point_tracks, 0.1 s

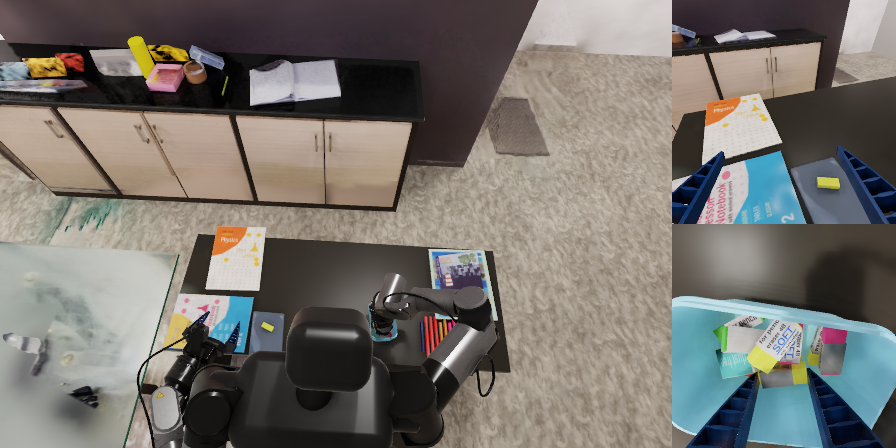R 139 360 1368, -6 52 85, 23 84 -49, 44. L -351 298 1191, 31 -64 70, 95 27 -17, 101. Camera 1379, 1 -53 -85
0: (380.3, 314.6, 1.266)
1: (372.7, 316.7, 1.384)
2: (377.7, 334.1, 1.352)
10: (200.9, 354.4, 1.107)
11: (240.2, 326.5, 1.181)
12: (205.1, 314.2, 1.202)

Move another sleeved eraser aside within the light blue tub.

0: (381.0, 313.4, 1.255)
1: (374.7, 321.0, 1.363)
2: (376.6, 327.6, 1.351)
